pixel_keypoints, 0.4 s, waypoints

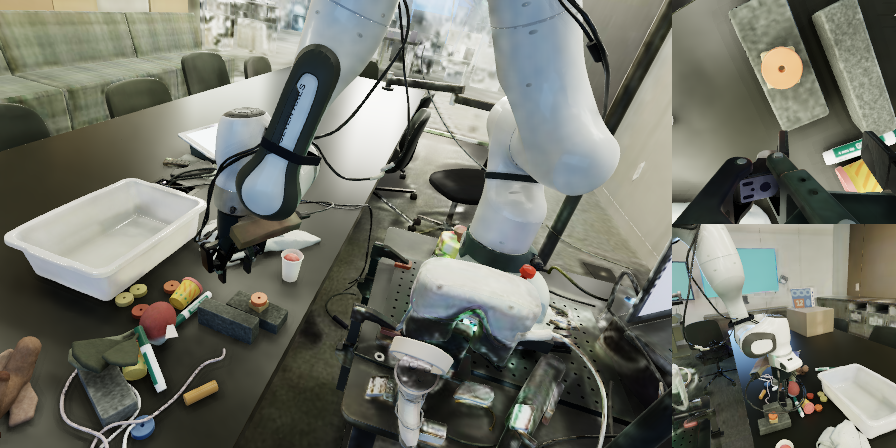R -213 103 801, -20 83 52, -71 24 -66, 54. Camera 644, 16 -84 -52

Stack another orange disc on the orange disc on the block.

R341491533358547539324567533
